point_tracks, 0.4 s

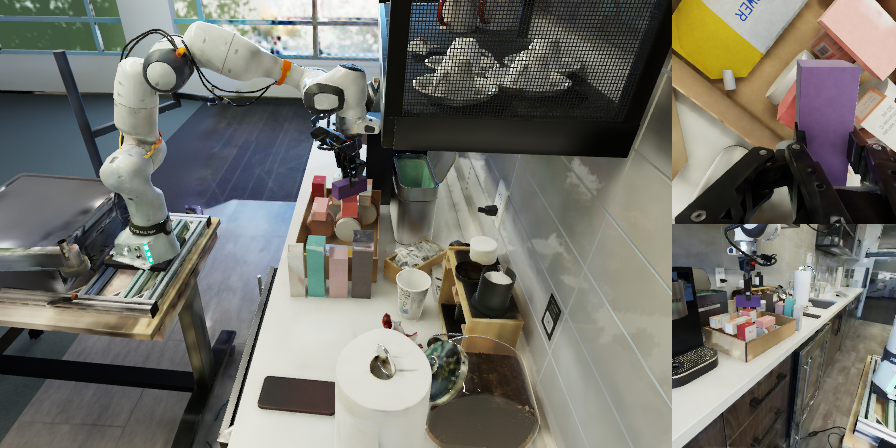R 41 -131 1371, 0 85 53, -56 -44 70, 33. Camera 862, 0 -83 -55
0: (350.1, 145.2, 1.307)
1: (354.4, 184.9, 1.353)
2: (344.4, 178.5, 1.390)

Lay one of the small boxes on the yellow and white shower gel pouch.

0: (343.9, 151.6, 1.254)
1: (346.2, 189.6, 1.316)
2: (340.6, 187.7, 1.325)
